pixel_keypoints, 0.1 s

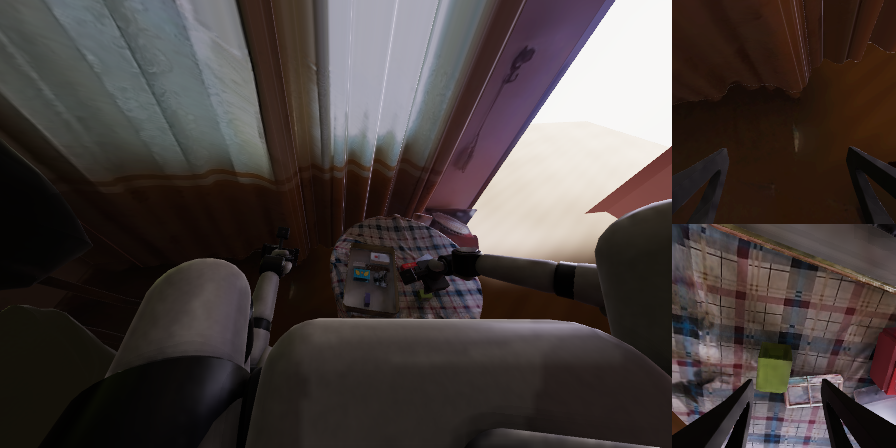R 318 224 684, -1 70 72, -16 -71 69, 50. L -223 117 784, -14 -3 99, 97 18 14, 89. Base. Camera 722, 0 -70 -72

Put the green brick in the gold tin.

R603567497593604503586582492 L442550500461545501432538499 B500500500
